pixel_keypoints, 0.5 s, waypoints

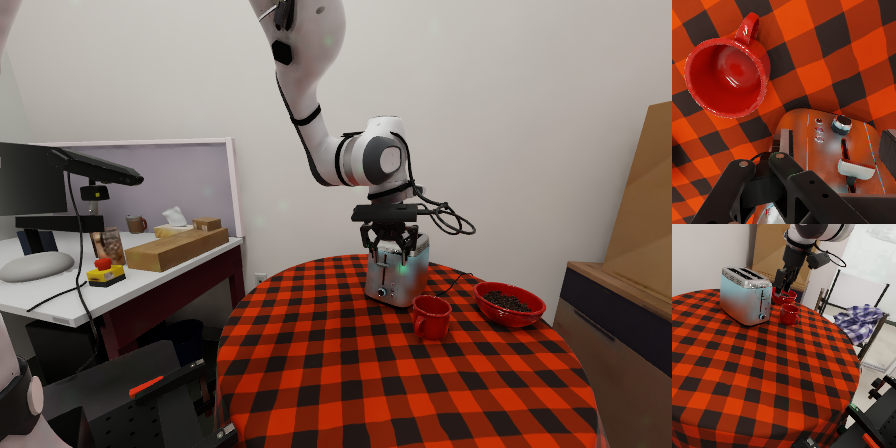R 141 96 622, 11 94 33, -92 -3 40, 66. Camera 422, -1 -97 -25

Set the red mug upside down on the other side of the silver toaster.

R590512572607580529578583461
